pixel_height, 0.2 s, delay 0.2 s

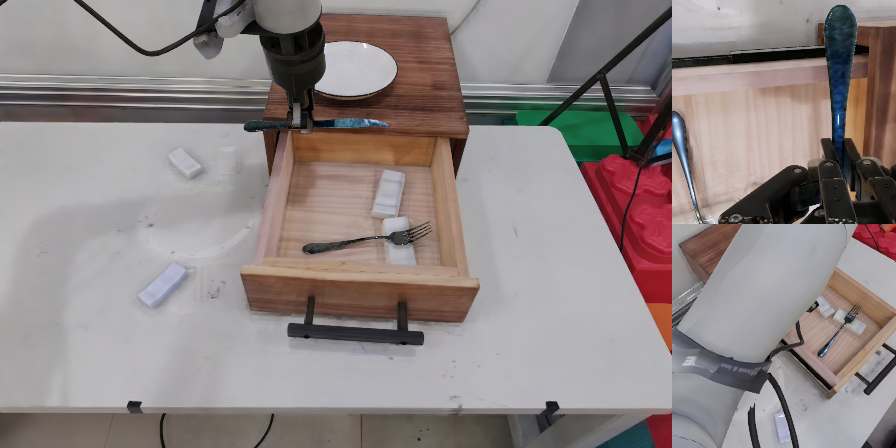R -39 439 566, 6 96 27, 5 -27 96, 11. Camera 622, 1 77 64, 100 -1 0

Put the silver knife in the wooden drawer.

R344138159507521498489
